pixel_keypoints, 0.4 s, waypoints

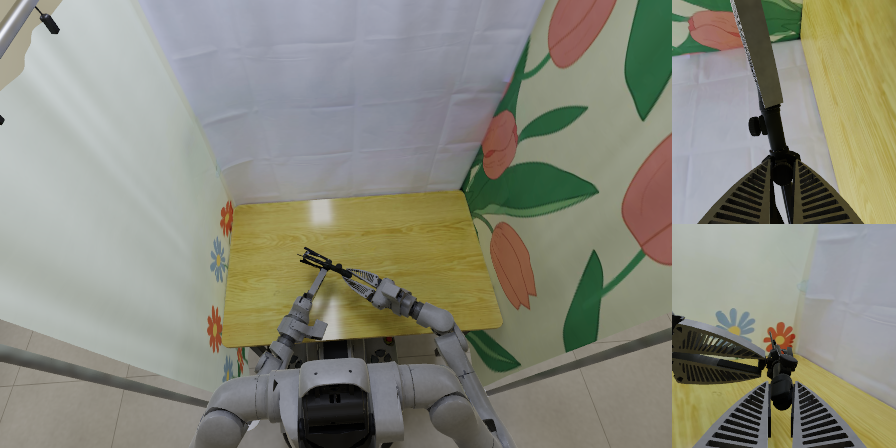R 42 174 1231, -83 -37 41, 51 -81 30, 22. L -46 173 1238, 42 -76 50, -13 50 86, 20. Camera 1313, -2 -51 -86

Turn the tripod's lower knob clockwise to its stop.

R543600500510580503513573497 L465617505480573498481570512
